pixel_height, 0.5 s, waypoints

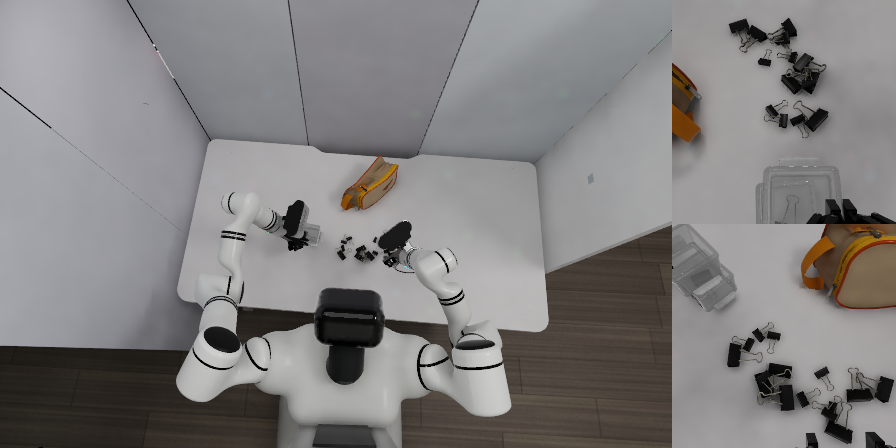R 169 1163 292, -16 94 30, 80 -6 60, 44. L -103 1185 336, 42 91 -5, -20 4 -98, 5. Camera 1276, 0 95 32, 100 0 0

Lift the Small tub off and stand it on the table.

R393254113500500500499 L309269079500500500495
